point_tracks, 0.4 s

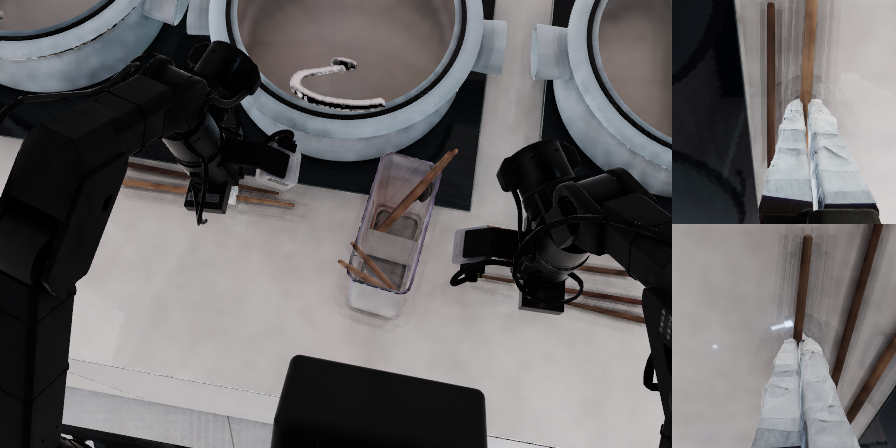R 232 70 881, 1 34 94, 15 -93 34, 4. L -131 -38 918, 15 36 92, -15 93 -34, 5. Camera 884, 0 -32 -95
0: (554.7, 251.0, 0.768)
1: (527.1, 291.0, 0.877)
2: (528.3, 272.1, 0.885)
10: (202.0, 151.2, 0.808)
11: (230.1, 203.3, 0.914)
12: (234.1, 185.2, 0.922)

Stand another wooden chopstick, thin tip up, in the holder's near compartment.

0: (579.5, 245.3, 0.687)
1: (516.6, 272.8, 0.798)
2: (519.4, 255.5, 0.803)
10: (192.6, 129.9, 0.735)
11: (252.3, 182.7, 0.834)
12: (254.9, 166.6, 0.840)
